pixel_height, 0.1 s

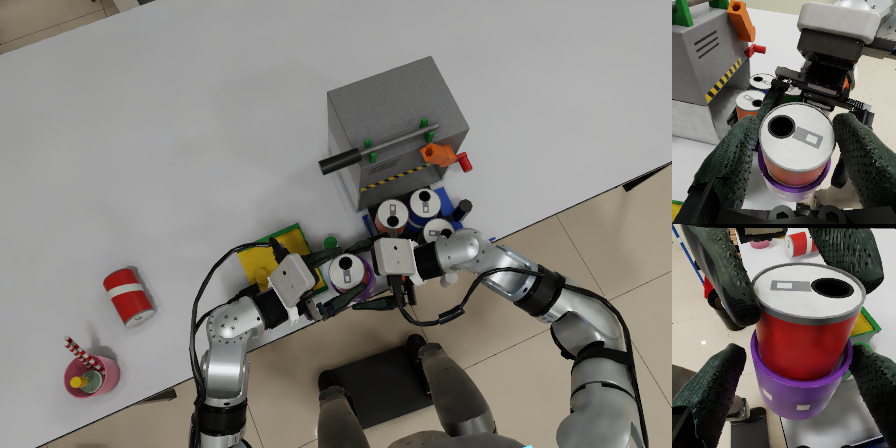R 28 739 140, -88 45 -14, -14 3 99, 73. L 13 687 140, 83 26 50, 53 -10 -84, 52. Camera 869, 0 96 29, 100 0 0

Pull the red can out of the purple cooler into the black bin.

R355279126500500499501 L346271182500500500459
